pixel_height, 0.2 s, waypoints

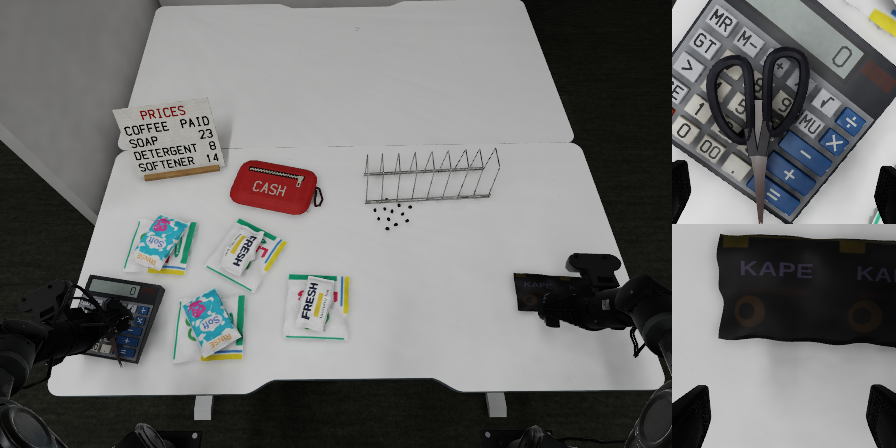R 415 767 228, 1 97 24, 100 0 -5, 84. L -451 769 203, -6 93 36, 89 -12 44, 100. Camera 861, -2 88 48, 100 2 0

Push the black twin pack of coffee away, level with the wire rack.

R573313079498502500501 L098331078498495497500
